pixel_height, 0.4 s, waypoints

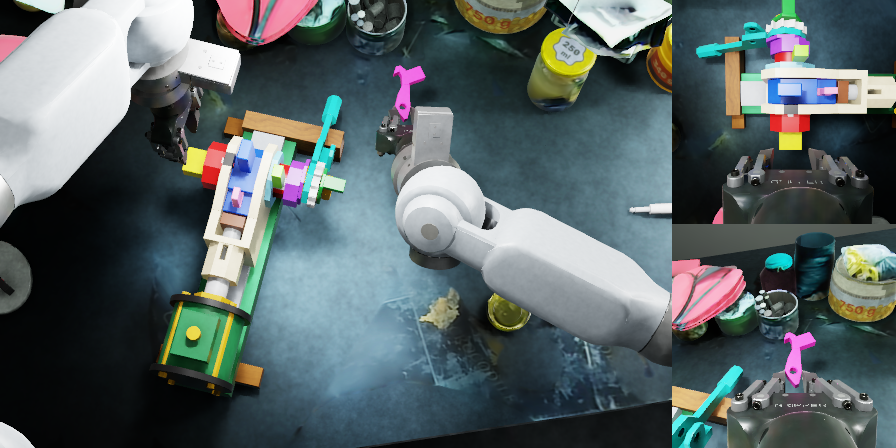R 89 1179 540, -6 69 72, 100 8 0, 20. L -182 1101 458, 2 100 -2, -23 -2 -97, 43. Camera 1278, 0 95 31, 100 0 0

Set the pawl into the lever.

R408154156511457529480 L188145177500500500499
